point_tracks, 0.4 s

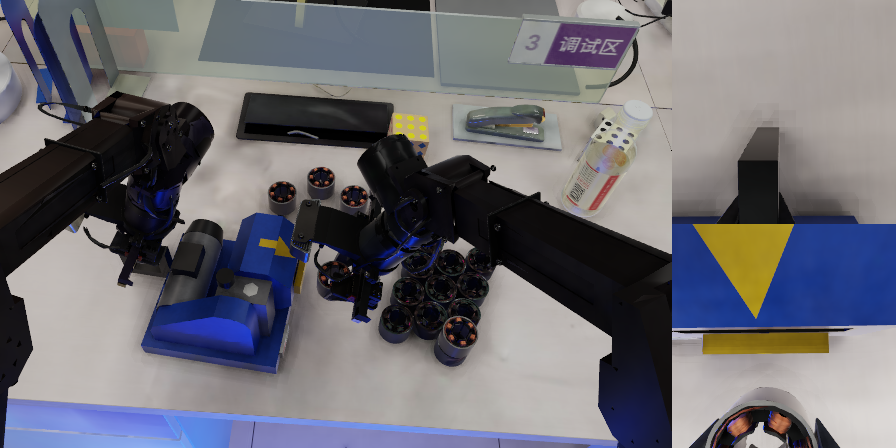R 1 72 742, -50 45 74, 16 -79 59, 43. L -254 37 764, -36 50 79, 15 -80 58, 14. Camera 715, 4 -58 -82
0: (390.9, 239.6, 0.653)
1: (333.2, 301.7, 0.723)
2: (340.9, 259.6, 0.761)
10: (152.8, 203.9, 0.669)
11: (147.4, 241.2, 0.773)
12: (138.4, 262.7, 0.754)

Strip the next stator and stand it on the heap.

0: (397.2, 239.6, 0.652)
1: (339.1, 296.3, 0.726)
2: (344.6, 264.4, 0.754)
10: (159.3, 207.0, 0.670)
11: (156.1, 250.6, 0.771)
12: (150.7, 263.1, 0.759)
